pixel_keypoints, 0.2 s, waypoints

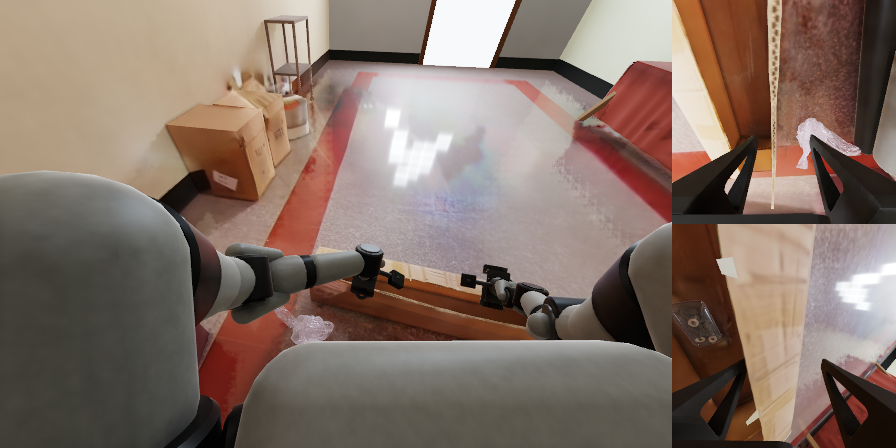R 523 219 833, 14 23 96, 22 -96 19, 89. L 86 203 753, -1 70 72, -27 69 -67, 63. Base. Camera 916, 0 -70 -71

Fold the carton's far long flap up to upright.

R669582495648609491651563498 L529572514521622507527585515 B500500500
